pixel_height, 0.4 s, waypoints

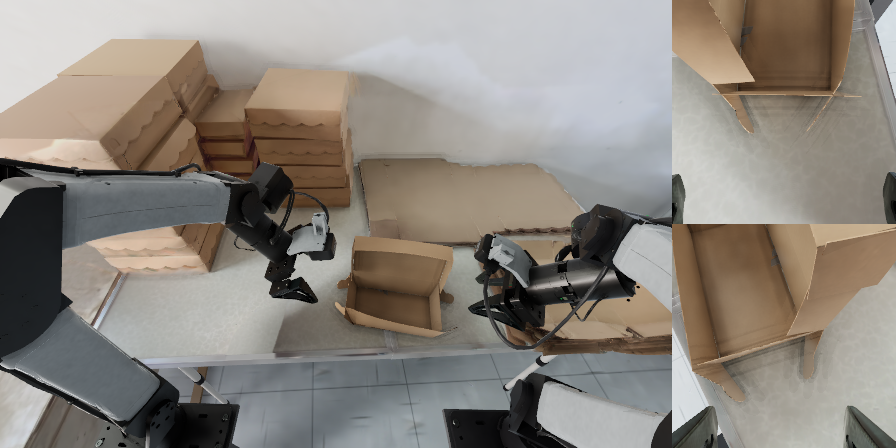R 241 462 270, -56 77 31, 46 -2 89, 62. L -52 478 325, 60 80 -9, -12 -2 -99, 97. Camera 572, -2 72 70, 100 3 0

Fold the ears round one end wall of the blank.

R482298101495469497535 L315277095500503499501
